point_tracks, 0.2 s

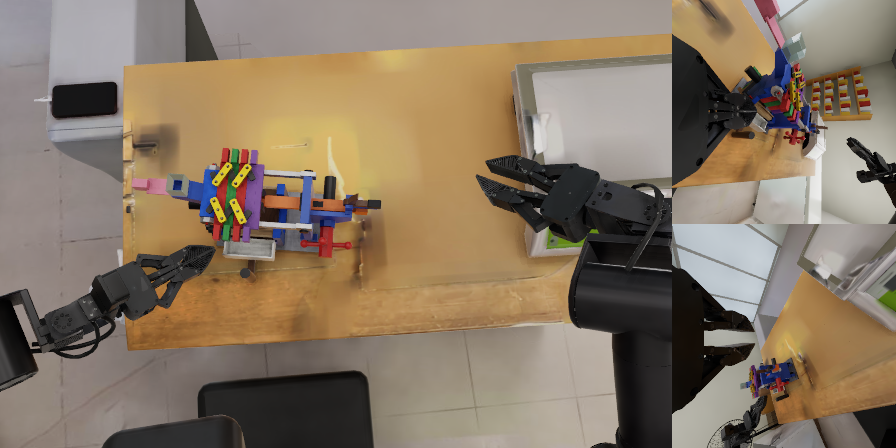R 224 -70 847, -61 -33 72, -59 79 -14, 21. L -221 51 1002, 74 -41 52, 52 85 -7, 0. Camera 1113, 0 -21 -98
0: (564.7, 200.9, 0.761)
1: (498.7, 164.6, 0.850)
2: (482.8, 186.9, 0.844)
10: (142.3, 286.7, 0.939)
11: (209.6, 258.9, 1.001)
12: (203.7, 248.9, 1.003)

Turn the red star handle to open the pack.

0: (576.8, 207.2, 0.765)
1: (511.5, 164.9, 0.849)
2: (493.7, 185.7, 0.842)
10: (168.4, 302.9, 0.934)
11: (232.4, 270.4, 0.998)
12: (226.0, 260.6, 0.998)
